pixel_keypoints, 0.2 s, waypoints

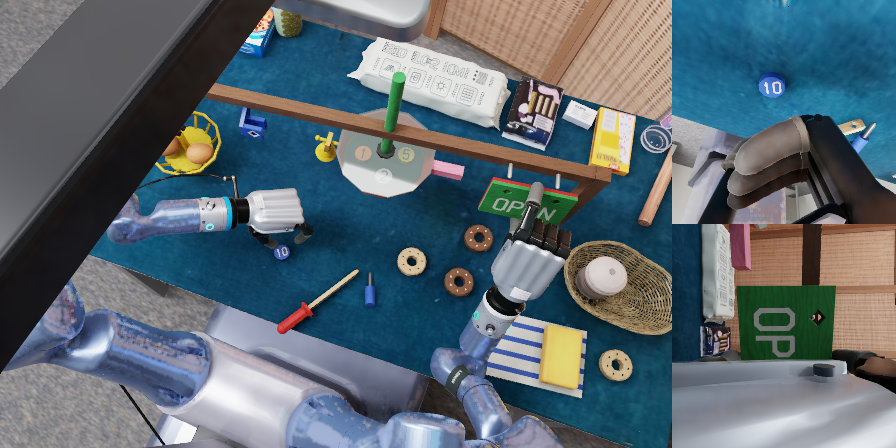R 289 -25 820, 7 -88 47, 4 -47 -88, 79, tips -23 58 137, -29 155 136, -29 83 76, -47 87 73, -63 88 64. L -98 35 1050, 12 72 68, 97 -22 7, 32, tips 32 83 134, 38 134 132, 36 85 76, 53 87 71, 70 91 66. Camera 1083, 0 -35 -94

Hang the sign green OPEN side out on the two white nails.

R696585500683488476694462526t500500500i500500500 L435460499461521502431531502t500501500i500500500
